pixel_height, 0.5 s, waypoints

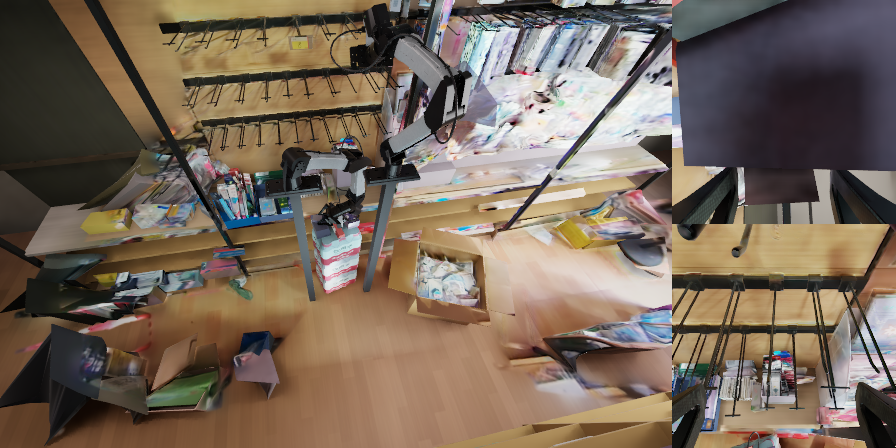R 112 428 1052, -14 55 82, 98 -2 18, 98. L -78 1127 884, -81 59 2, -4 -2 -100, 60. Camera 1234, 0 80 60, 100 0 0

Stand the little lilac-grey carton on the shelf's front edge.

R367061807500500500500 L321218110501502501499
